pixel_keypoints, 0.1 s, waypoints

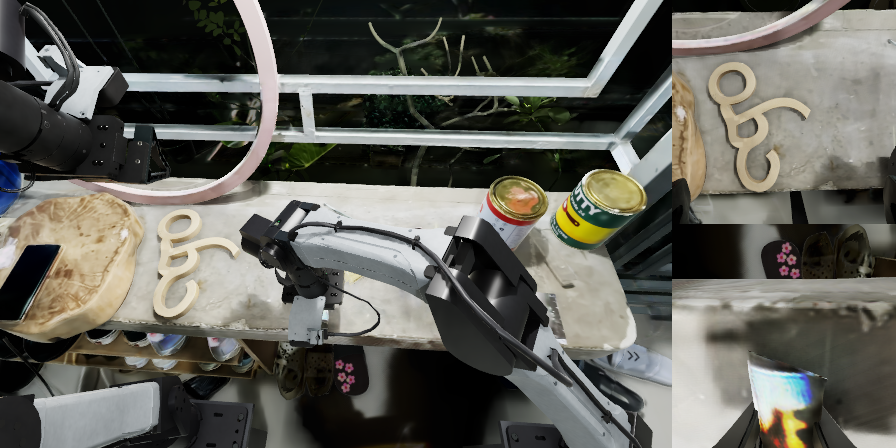R -27 152 642, 13 57 81, -99 1 15, 24. L -275 -72 440, 8 12 99, 100 4 -8, 98. Camera 629, -4 -56 -83

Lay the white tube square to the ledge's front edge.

R473574497491618500481617494 L204364500
